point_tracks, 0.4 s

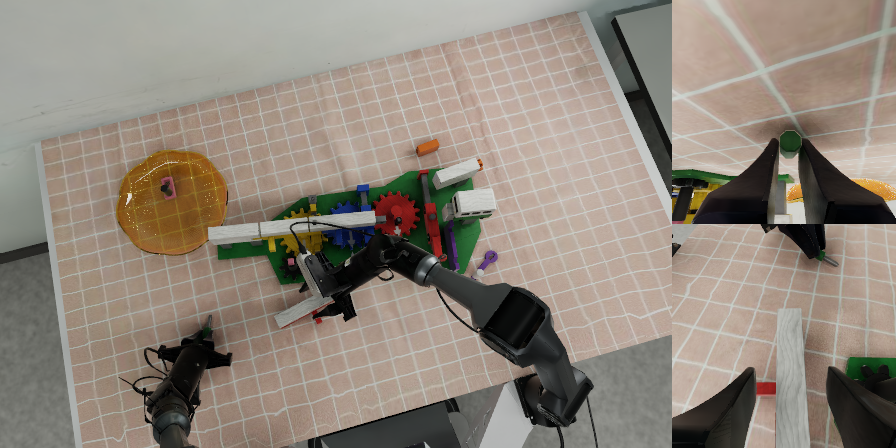R -49 159 1103, -63 50 59, -47 -85 23, 53. L -276 237 1136, 5 -37 93, -99 -11 2, 14. Camera 1180, 0 -26 -97
0: (350.1, 275.4, 1.032)
1: (320.4, 317.6, 1.094)
2: (304.1, 285.9, 1.111)
10: (187.6, 371.7, 1.024)
11: (197.2, 335.4, 1.136)
12: (213.2, 337.2, 1.135)

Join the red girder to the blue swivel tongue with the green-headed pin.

0: (342.6, 280.5, 1.045)
1: (313.4, 321.6, 1.107)
2: (297.9, 290.9, 1.124)
10: (187.5, 371.6, 1.024)
11: (200.5, 335.7, 1.136)
12: (209.8, 336.7, 1.135)
